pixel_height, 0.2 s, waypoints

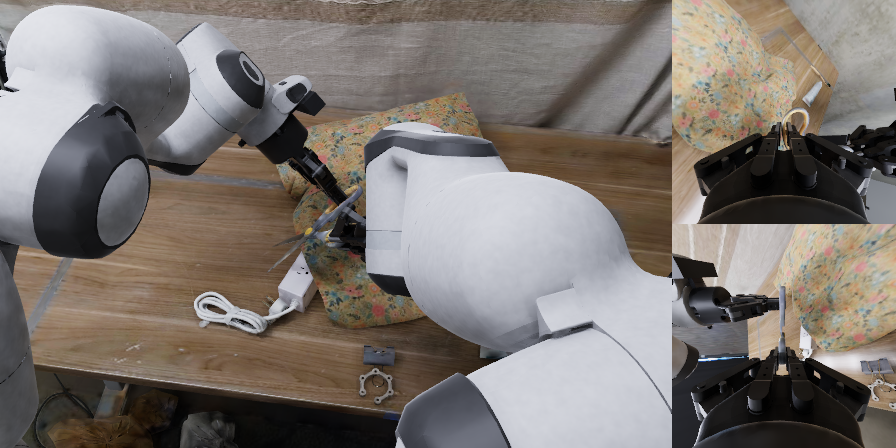R 10 718 604, -56 62 55, 61 76 -23, 10. L -2 744 722, 63 75 -18, 36 -50 -79, 9. Camera 953, 0 75 66, 100 0 0

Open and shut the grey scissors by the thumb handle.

R350231235486484504490 L334195205501500501491
